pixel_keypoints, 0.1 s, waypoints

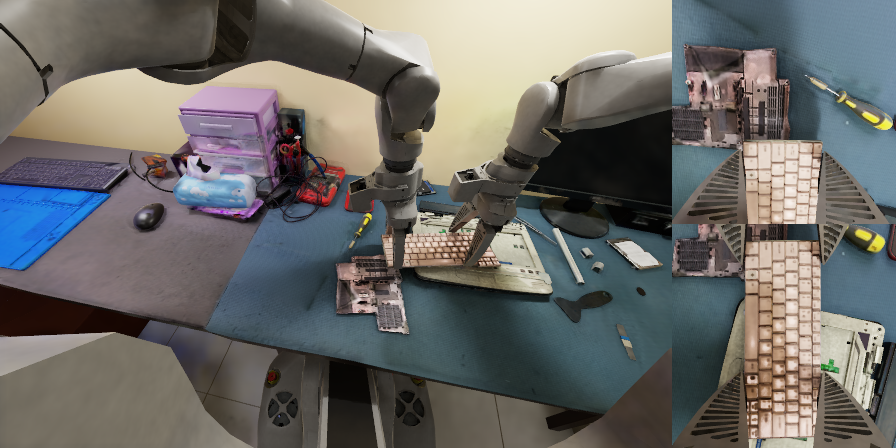R 306 51 664, -10 70 71, -3 -71 70, 96. L 140 56 661, 11 69 72, -3 -72 70, 97. Base. Head 0 44. Camera 571, -1 -70 -72

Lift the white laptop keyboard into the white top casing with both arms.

R647477501629550522618514480 L559481501554516481560554521 B500491483 E500498
